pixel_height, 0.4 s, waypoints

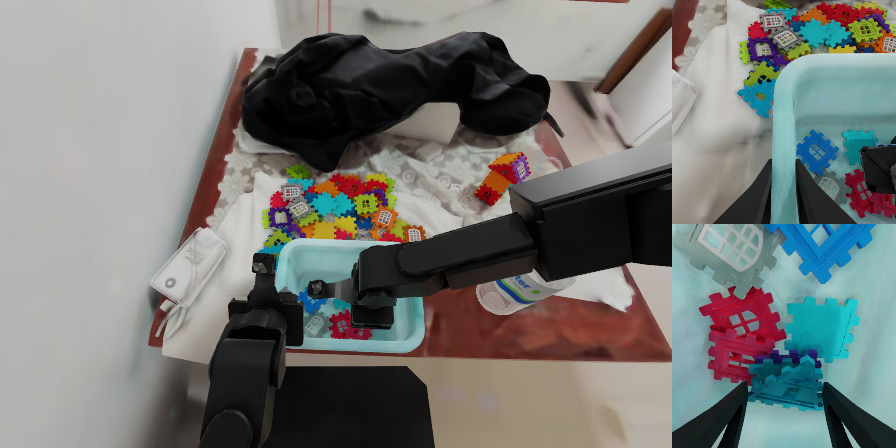R 66 570 145, 0 100 -1, 4 1 100, 57. L -89 489 146, 3 71 70, 100 0 -4, 16. Base. Camera 609, 1 87 50, 100 -1 0

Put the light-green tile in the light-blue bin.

R367306038501499500515 L279293120500500500495 B500500500
